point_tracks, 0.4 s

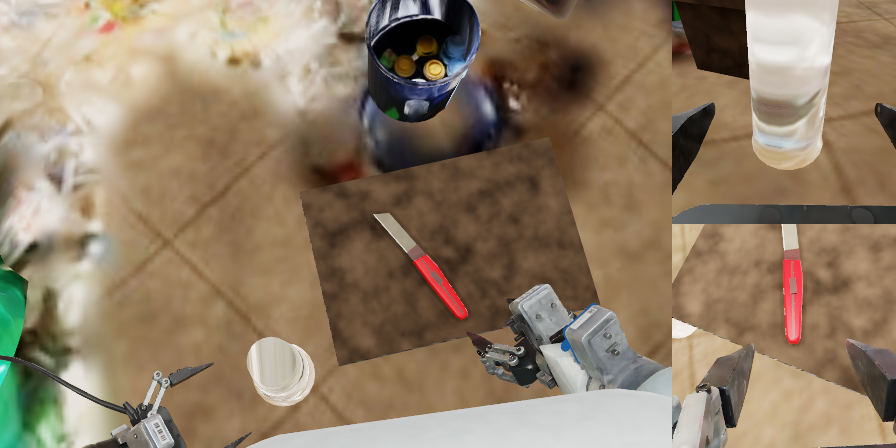R 181 111 976, -38 -20 90, 79 -58 21, 62. L -132 219 1061, 81 -39 44, 51 83 -21, 97. Camera 1202, 0 -23 -97
0: (556.6, 354.9, 0.868)
1: (465.7, 341.2, 0.967)
2: (518.5, 298.6, 0.984)
10: (144.7, 446.5, 1.008)
11: (254.4, 439.5, 1.049)
12: (208.7, 357.8, 1.073)

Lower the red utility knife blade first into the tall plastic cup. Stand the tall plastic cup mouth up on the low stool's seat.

0: (542.5, 346.6, 0.889)
1: (455.3, 333.7, 0.989)
2: (506.3, 292.7, 1.005)
10: (154.7, 440.1, 1.017)
11: (262.8, 433.0, 1.059)
12: (217.8, 353.0, 1.082)
